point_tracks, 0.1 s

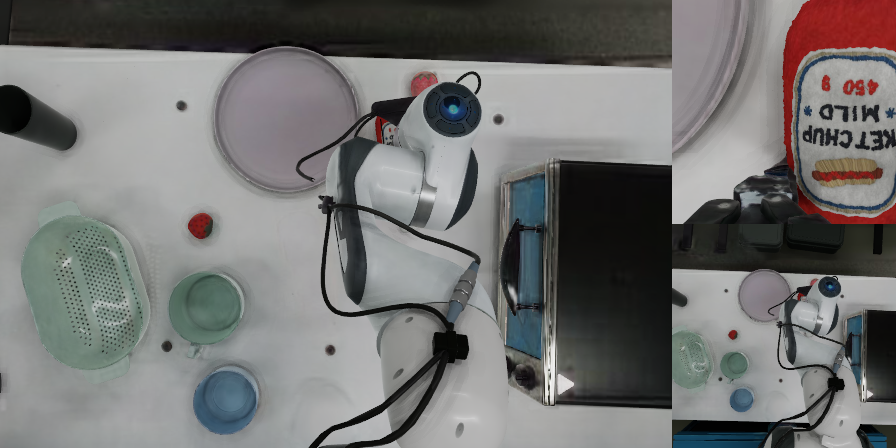R 120 -112 1044, -2 4 100, 99 -14 3, 60. Camera 1054, 1 -4 -100
0: (410.6, 153.1, 0.924)
1: (379.4, 166.9, 1.043)
2: (421.7, 160.8, 1.045)

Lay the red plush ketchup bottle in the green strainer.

0: (411.3, 152.2, 0.916)
1: (390.4, 164.8, 1.035)
2: (411.8, 161.7, 1.036)
